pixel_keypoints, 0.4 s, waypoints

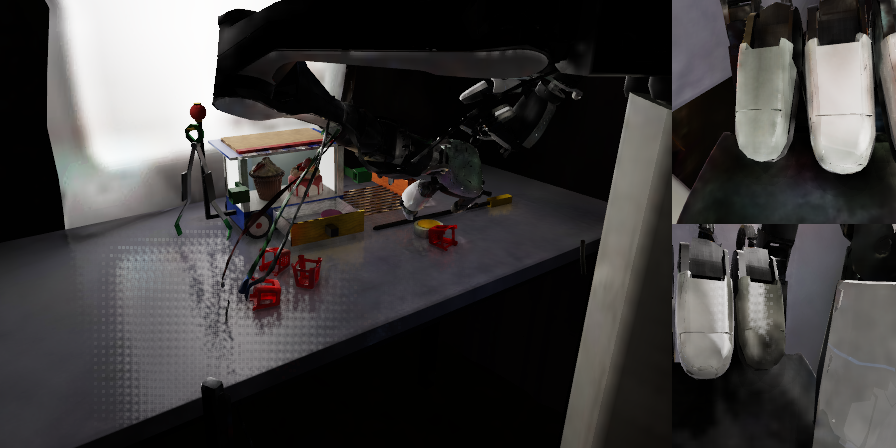R 237 -206 1012, -79 -22 57, 0 -93 -37, 27, tips 41 96 68, 43 43 73, 27 74 5, 41 73 -7, 56 69 -19. L 176 -29 1001, -3 84 54, 98 -9 20, 69, tips 31 -120 76, 35 -27 81, 19 -74 13, 33 -75 -3, 47 -74 -14. Camera 412, 0 -92 -38

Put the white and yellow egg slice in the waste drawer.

R694344500628349499630315501t500501500i500500500 L605418514620502514572509512t500501500i500499500
